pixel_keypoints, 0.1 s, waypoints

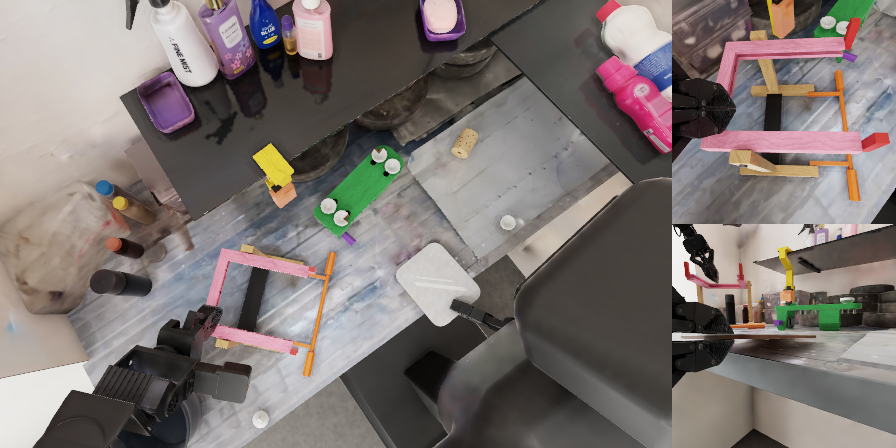R 284 193 909, -89 -40 23, 13 28 95, 5. L -234 170 740, 8 -20 98, -19 96 22, 0. Camera 950, 0 -22 -98

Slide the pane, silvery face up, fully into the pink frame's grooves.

R674658475624622477622623470 L350679500
